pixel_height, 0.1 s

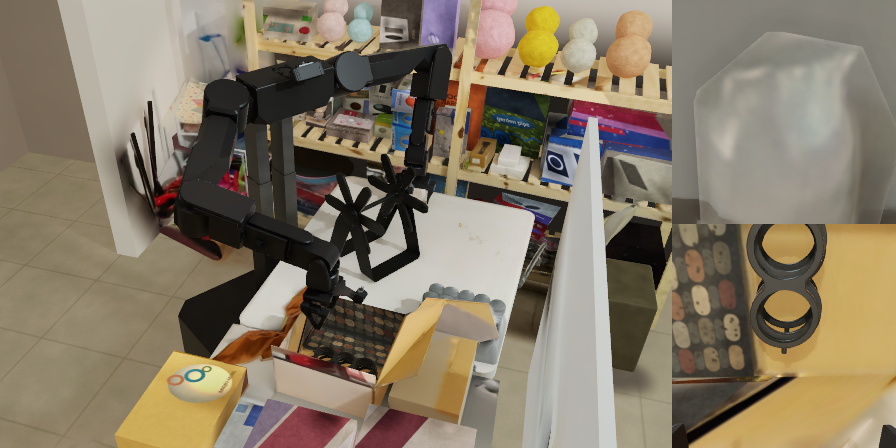R -30 1068 1174, -1 100 0, -37 0 -93, 77. L 273 1219 1944, 1 100 0, -95 1 30, 99. Base. Camera 1233, 0 56 83, 100 0 0

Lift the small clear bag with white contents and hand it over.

R323315166500500500501 L413198014500500500501
